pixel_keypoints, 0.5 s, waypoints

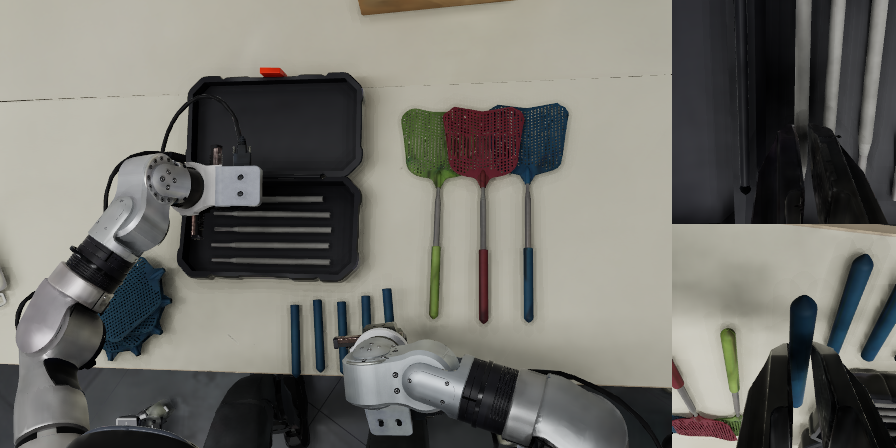R 67 140 802, 18 -4 98, -98 11 18, 12. L -130 -35 894, 48 10 87, -1 99 -11, 7. Camera 864, -17 -22 -96

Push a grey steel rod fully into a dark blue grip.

R502625413542547408528560413 L263426385343430399343405392
